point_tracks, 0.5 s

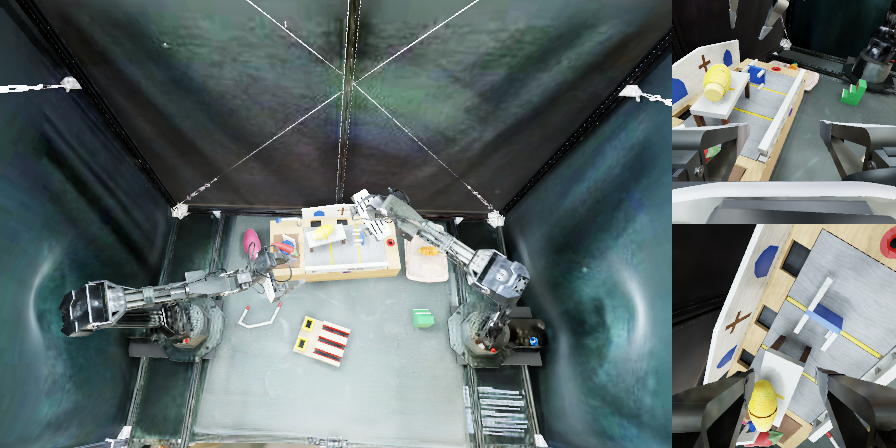R 67 -5 1143, -27 19 94, 49 87 -3, 46. L -114 139 1098, 87 -13 47, 38 79 -48, 65. Camera 1249, 3 -43 -90
0: (371.9, 214.4, 1.030)
1: (352.5, 213.3, 1.144)
2: (363.0, 231.7, 1.142)
10: (258.5, 278.7, 1.041)
11: (302.4, 283.1, 1.078)
12: (293.0, 258.8, 1.119)

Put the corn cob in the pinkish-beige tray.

0: (351.6, 211.9, 1.009)
1: (330.3, 213.1, 1.119)
2: (344.7, 232.3, 1.119)
10: (258.5, 278.8, 1.041)
11: (302.4, 283.1, 1.078)
12: (293.0, 258.8, 1.119)
